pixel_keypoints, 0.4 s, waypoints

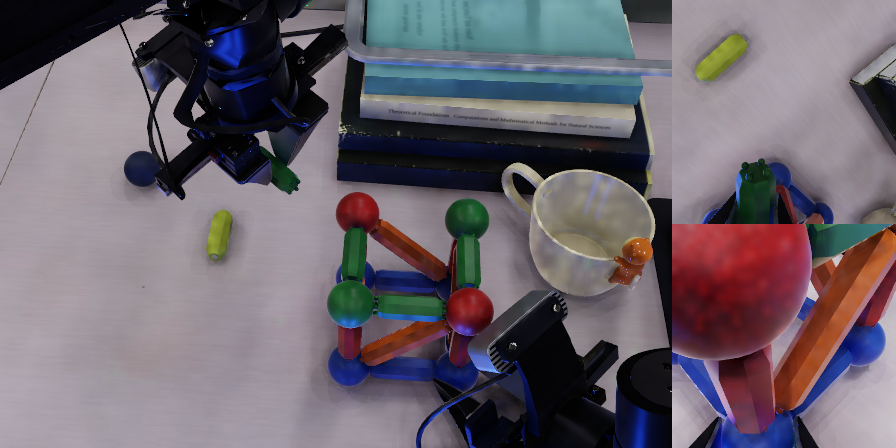R 98 118 669, -62 -29 73, 74 -52 43, 34. L -48 -44 661, 8 46 88, 71 -65 27, 17. Camera 609, 0 -64 -77

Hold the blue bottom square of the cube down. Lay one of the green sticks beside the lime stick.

R755836500617737511635715489 L343291583386441553362450565
